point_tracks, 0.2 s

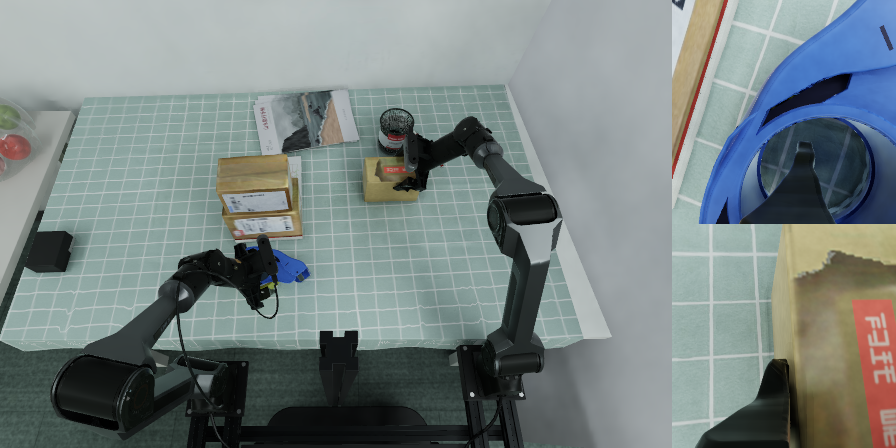R 156 -130 985, -61 27 74, 2 -94 35, 77. L -160 124 882, 33 21 92, 34 88 -33, 63. Camera 891, 1 -46 -89
0: (435.2, 154.0, 0.896)
1: (398.0, 190.2, 0.968)
2: (396.5, 156.2, 1.002)
10: (235.6, 273.3, 0.772)
11: (270.8, 295.3, 0.869)
12: (260.7, 261.7, 0.896)

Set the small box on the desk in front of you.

0: (434.5, 153.8, 0.894)
1: (397.0, 185.6, 0.970)
2: (395.7, 160.5, 0.995)
10: (235.8, 273.4, 0.772)
11: (270.9, 295.6, 0.869)
12: (260.8, 261.7, 0.896)
